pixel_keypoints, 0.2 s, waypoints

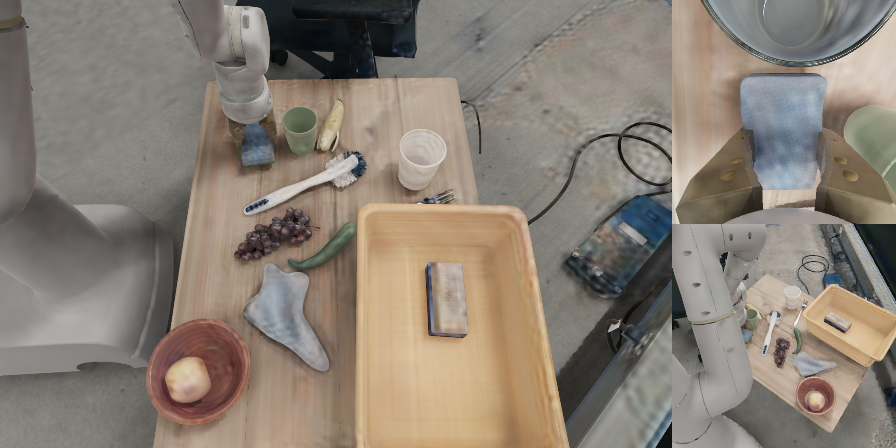R -167 -174 932, 0 46 89, 98 -17 9, 68. Camera 784, 1 -46 -89

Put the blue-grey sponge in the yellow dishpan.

R409312471408376477431371473
